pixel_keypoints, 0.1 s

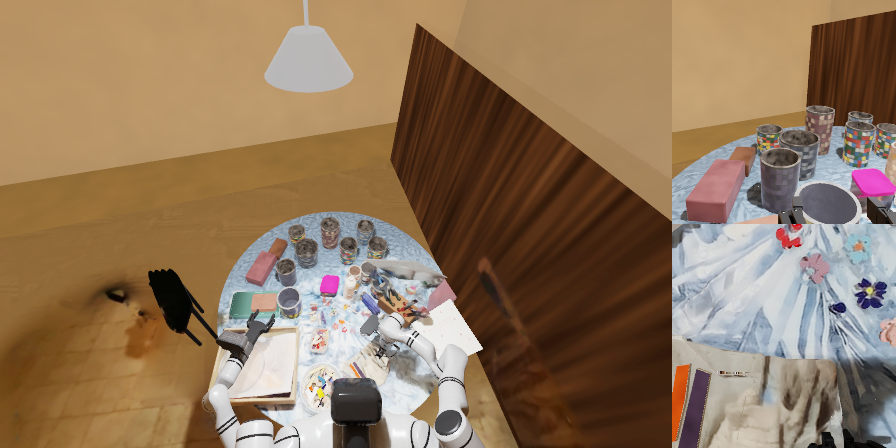R 204 575 1220, -1 67 74, 68 -54 50, 9. L -284 364 1095, 25 -50 83, 96 19 -18, 62. Camera 1306, 1 -67 -74

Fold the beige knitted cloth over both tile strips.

R549680499545696502546692497
